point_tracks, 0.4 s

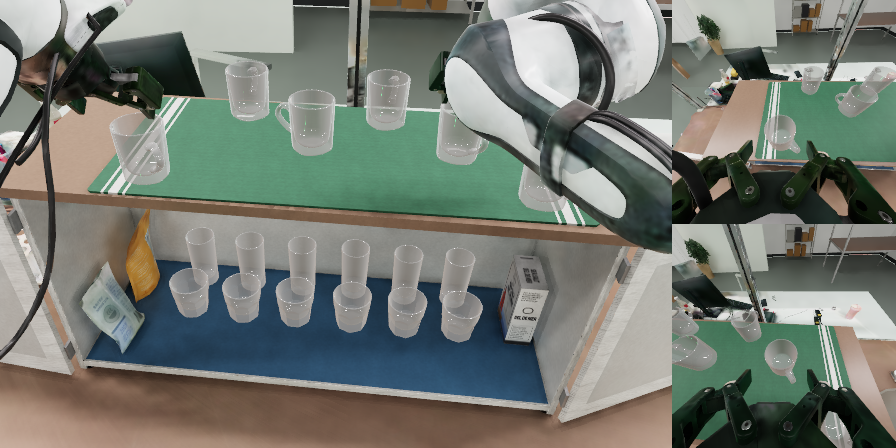R 199 -178 767, 0 19 98, 100 2 0, 88. L -282 -148 701, 4 17 98, 100 6 -5, 87. Camera 903, 2 -79 -61
0: (502.2, 56.7, 0.650)
1: (438.6, 97.8, 0.768)
2: (514.7, 99.1, 0.767)
10: (69.9, 67.4, 0.583)
11: (158.5, 111.9, 0.699)
12: (77.7, 107.8, 0.704)

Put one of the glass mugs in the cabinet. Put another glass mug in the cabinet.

0: (490.4, 72.0, 0.699)
1: (431.8, 107.1, 0.817)
2: (503.3, 108.7, 0.817)
10: (91.2, 86.9, 0.635)
11: (170.3, 125.8, 0.751)
12: (94.1, 121.8, 0.755)
